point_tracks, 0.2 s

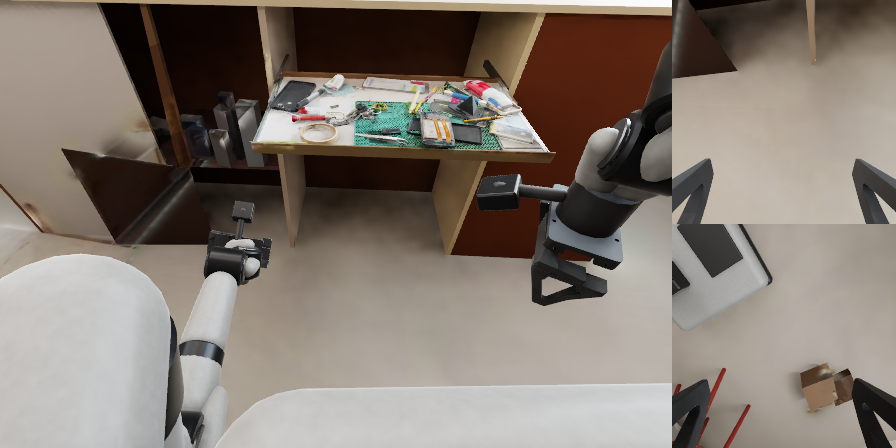R 262 57 416, -2 70 71, 47 -62 63, 89. L -226 53 809, -14 -8 99, 98 15 15, 89. Base. Camera 419, 1 -70 -71
0: (601.3, 196.6, 0.330)
1: (541.8, 303.3, 0.381)
2: (548.3, 241.0, 0.450)
10: (235.4, 254.0, 0.690)
11: (265.7, 248.7, 0.817)
12: (220.0, 242.4, 0.800)
base: (0.000, 0.000, 0.000)

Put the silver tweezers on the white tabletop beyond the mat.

0: (601.3, 196.7, 0.330)
1: (541.8, 303.3, 0.381)
2: (548.1, 241.1, 0.450)
10: (235.5, 254.1, 0.690)
11: (265.7, 248.7, 0.817)
12: (220.1, 242.4, 0.800)
base: (0.010, 0.002, 0.006)
